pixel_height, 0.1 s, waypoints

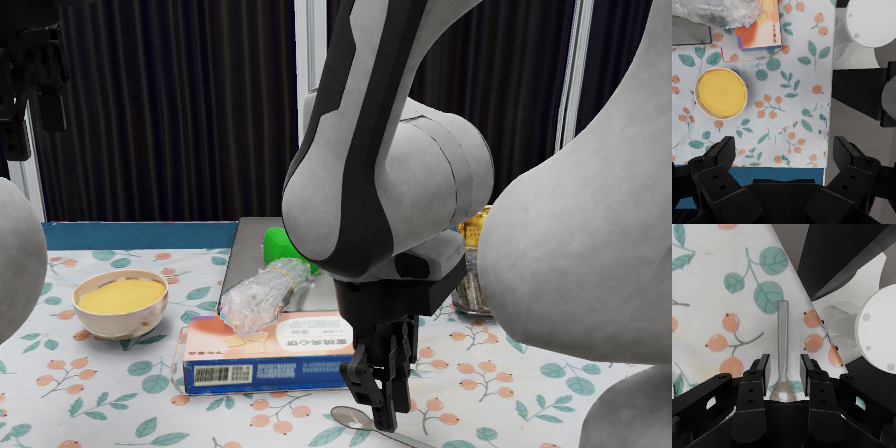R 56 488 632, 15 98 -9, -48 -1 -88, 28. L -288 231 707, 0 100 -2, -3 -2 -100, 85. Camera 534, 0 41 91, 100 0 0

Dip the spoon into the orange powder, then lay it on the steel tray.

R393417030501500499501
